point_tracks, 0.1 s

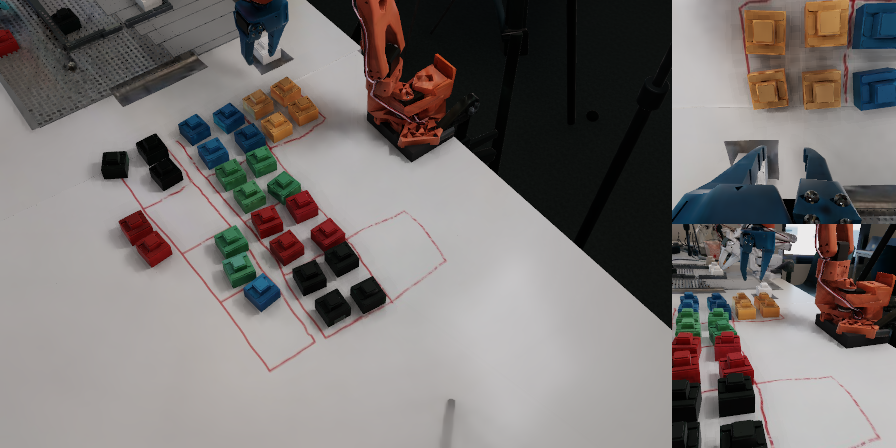R -106 -242 1113, 2 57 82, -83 47 -30, 27. Camera 838, 1 -57 -82
0: (252.6, -13.7, 1.014)
1: (275.7, 48.2, 1.120)
2: (247.5, 61.5, 1.106)

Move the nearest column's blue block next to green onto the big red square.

0: (247.4, 2.4, 0.991)
1: (271.7, 63.7, 1.098)
2: (242.2, 77.5, 1.084)
